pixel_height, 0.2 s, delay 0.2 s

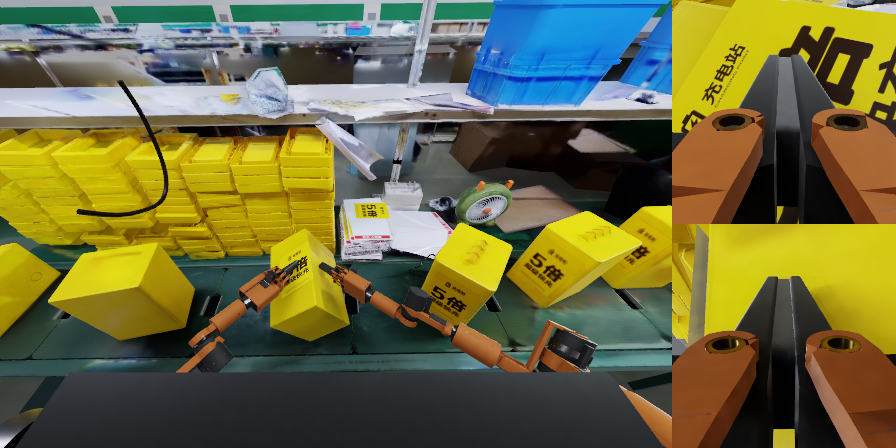R -49 684 472, -77 12 63, 10 99 -7, 0. L -148 651 455, 56 23 80, 80 12 -59, 0. Base. Camera 920, -1 70 71, 100 1 0

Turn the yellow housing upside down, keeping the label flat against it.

R320267240500500500500 L290266268500500500500
